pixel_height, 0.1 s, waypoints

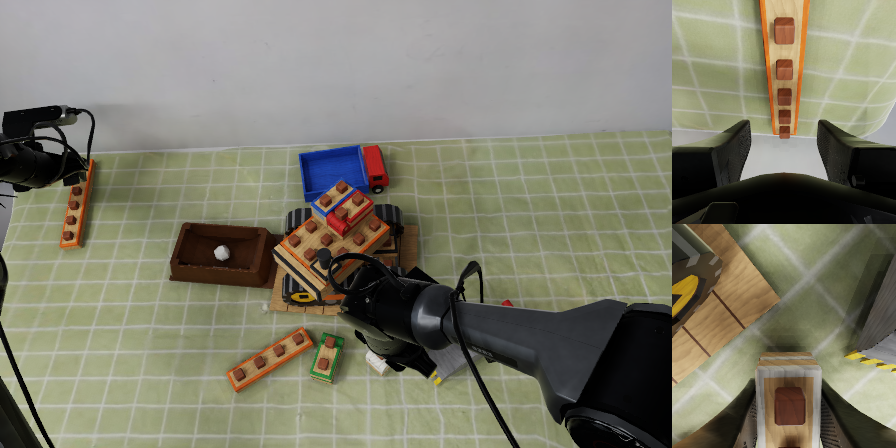R 44 687 230, 12 99 11, 72 -1 -69, 31. L -506 645 526, -6 87 49, -99 0 -12, 54. Camera 711, -4 84 54, 100 5 0

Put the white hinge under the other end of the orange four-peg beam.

R392345016502500499487 L063176067500500500501
